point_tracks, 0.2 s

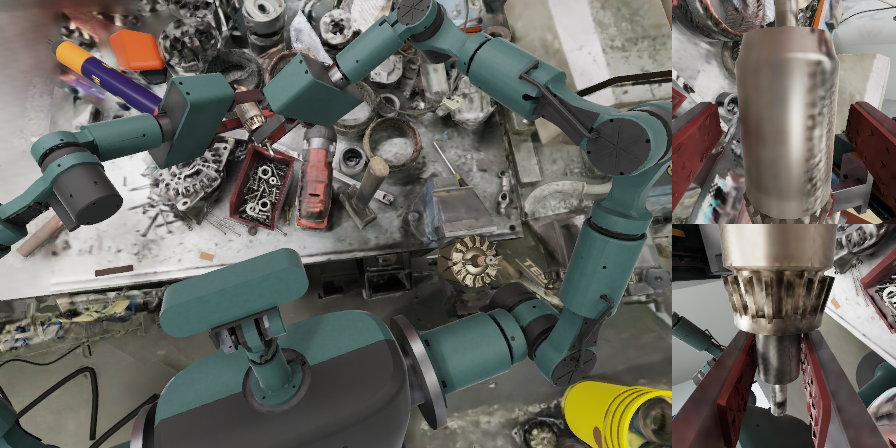R -108 -138 659, -75 48 45, 48 -7 87, 19. L -144 -183 674, 62 -36 70, 53 -46 -71, 57. Base. Head 0 51. Camera 932, 5 -21 -98
0: (323.9, 88.9, 0.605)
1: (259.3, 135.0, 0.642)
2: (274.8, 137.7, 0.676)
10: (180.3, 124.5, 0.590)
11: (255.5, 93.4, 0.646)
12: (237.1, 124.7, 0.701)
base: (0.000, 0.000, 0.000)
head: (0.000, 0.882)

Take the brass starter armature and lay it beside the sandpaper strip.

0: (323.9, 88.9, 0.605)
1: (263.2, 135.7, 0.651)
2: (271.1, 137.1, 0.668)
10: (180.0, 124.2, 0.589)
11: (249.8, 102.4, 0.661)
12: (241.7, 116.3, 0.685)
head: (0.000, 0.881)
